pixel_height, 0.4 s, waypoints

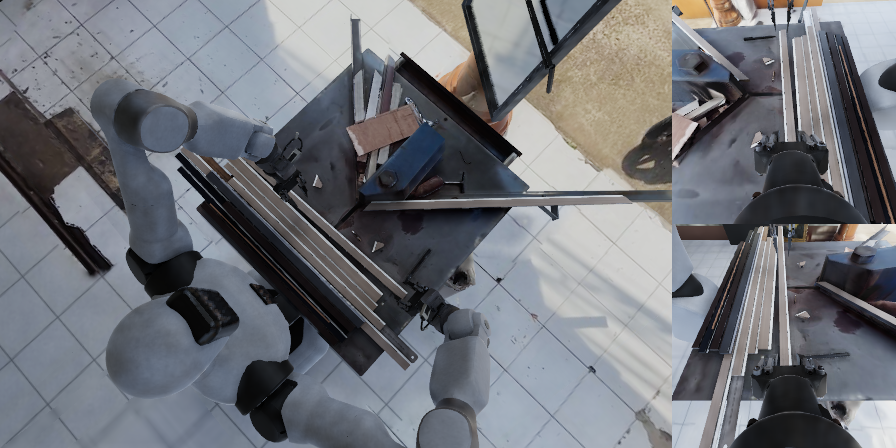R 192 1188 39, -38 85 36, 69 0 72, 45. L -108 1170 311, 31 91 -29, -69 0 -72, 42. Camera 1219, 0 98 20, 100 0 0

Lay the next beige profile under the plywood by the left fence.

R368262041500499500499 L301200048
